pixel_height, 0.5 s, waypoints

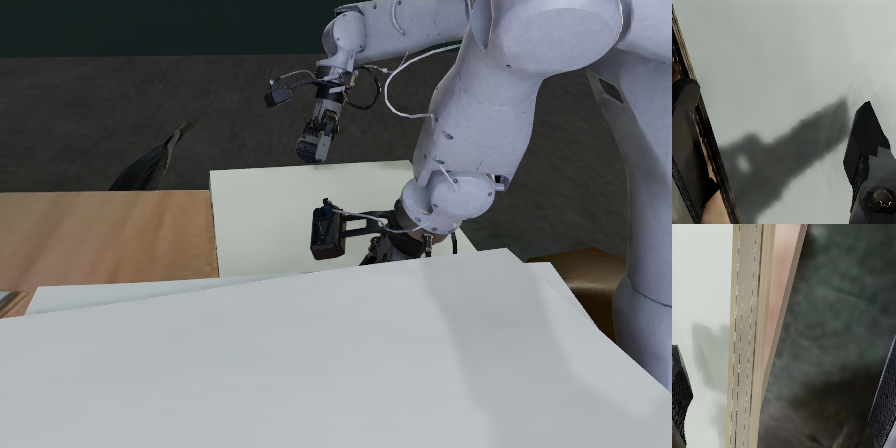R -43 529 1552, -26 88 -41, -28 34 90, 85. L 42 532 1031, -42 82 39, 3 -41 91, 62. Camera 579, 0 39 92, 100 0 0

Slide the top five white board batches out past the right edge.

R314160050500500500499 L367280049502501501498
